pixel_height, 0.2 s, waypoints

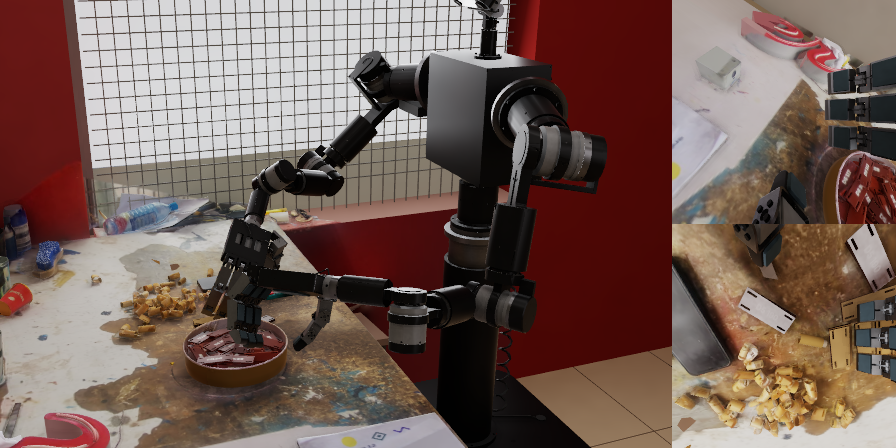R -230 844 1801, -31 87 39, 66 -9 74, 114, tips -112 -40 144, -159 -170 127, -136 -196 131, -109 -214 123. L -109 737 1347, -12 92 -38, -97 -19 -13, 58, tips -112 60 135, -120 128 137, -94 145 136, -70 163 128. Camera 887, 0 34 94, 100 0 0

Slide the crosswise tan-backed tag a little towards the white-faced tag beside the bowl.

R247293043501500500500t500500500i500499501m501501500r500500500 L280343150500500500499t500501499i500500500m500500500
